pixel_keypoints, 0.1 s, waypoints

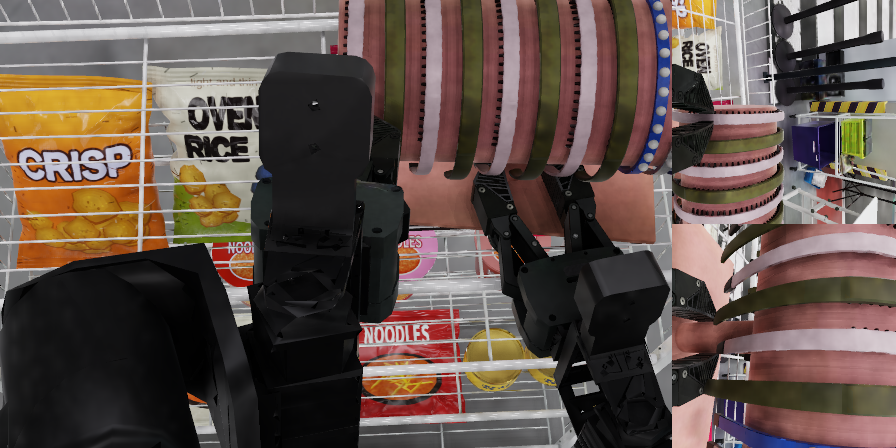R 145 -59 822, -20 -83 52, 98 -19 8, 26. L 9 -64 657, 9 -54 84, 100 7 -7, 7. Camera 772, 0 -37 -93

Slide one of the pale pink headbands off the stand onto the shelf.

R726583501666397501690389499 L426503501467354501437349499
